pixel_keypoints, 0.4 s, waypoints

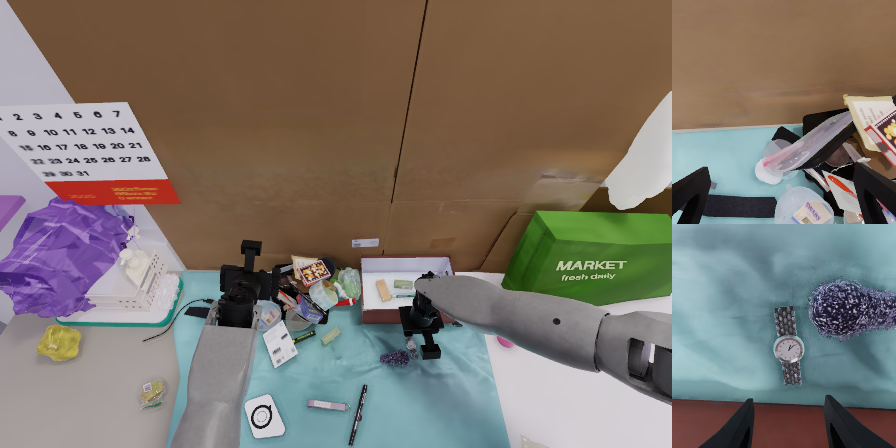R 217 296 907, 1 68 73, -100 6 -4, 43. L -205 119 836, -7 -23 97, 99 11 10, 89. Base. Camera 968, -1 -63 -77

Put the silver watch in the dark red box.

R585634521589664519566666519 L410600500443573500396567499 B500500500
